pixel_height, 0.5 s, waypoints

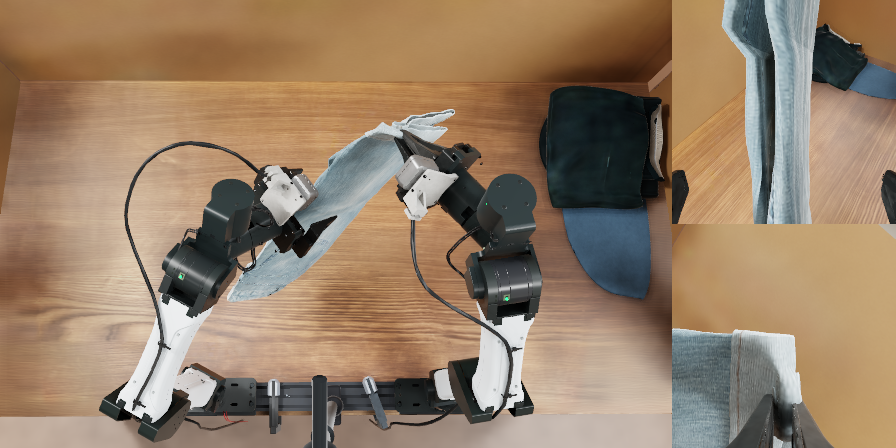R 106 772 339, -64 9 77, 52 -69 51, 10. L -23 923 304, 73 43 53, 58 1 -81, 93. Camera 1388, 1 96 27, 100 -1 0

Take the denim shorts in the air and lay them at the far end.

R405139615500500500490 L317195445496499503418
